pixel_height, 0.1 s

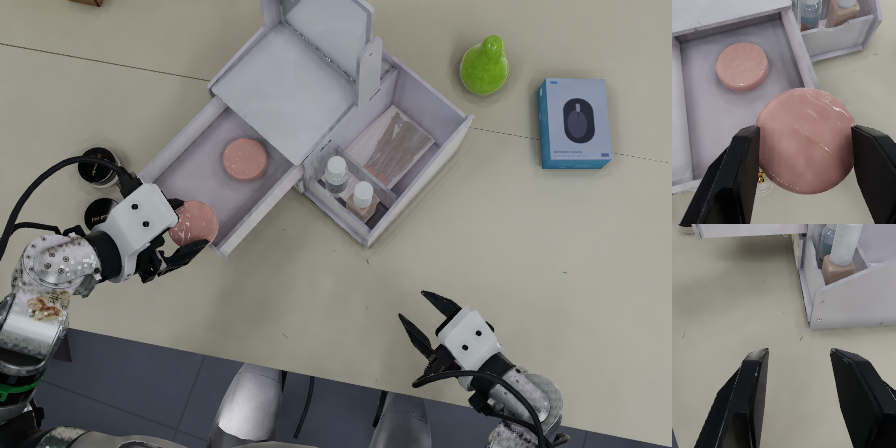R 95 747 67, -63 43 65, 72 1 69, 35. L -163 692 157, 61 66 43, 55 4 -83, 46. Camera 853, 0 98 22, 100 0 0

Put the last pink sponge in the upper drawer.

R417309107500500500501 L188186147493479502496
